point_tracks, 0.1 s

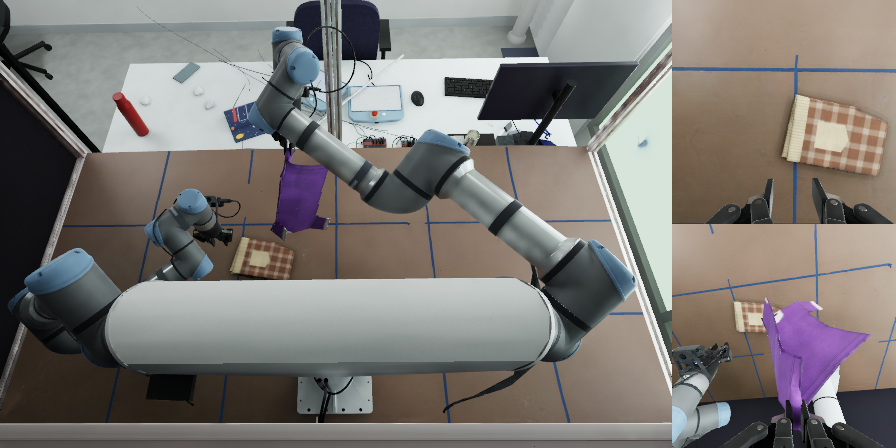R -140 -217 1175, -6 81 59, 99 12 -8, 12. L -423 68 1455, 2 44 90, 100 -1 -2, 44. Camera 1544, -2 -44 -90
0: (287.8, 110.6, 1.104)
1: (283.0, 149.8, 1.176)
2: (293.6, 150.9, 1.173)
10: (209.9, 228.5, 1.347)
11: (228.7, 242.6, 1.454)
12: (211.3, 242.8, 1.455)

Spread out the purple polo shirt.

0: (287.8, 110.2, 1.103)
1: (285.1, 149.6, 1.174)
2: (291.7, 150.4, 1.173)
10: (210.0, 228.5, 1.347)
11: (228.7, 242.6, 1.454)
12: (211.3, 242.8, 1.455)
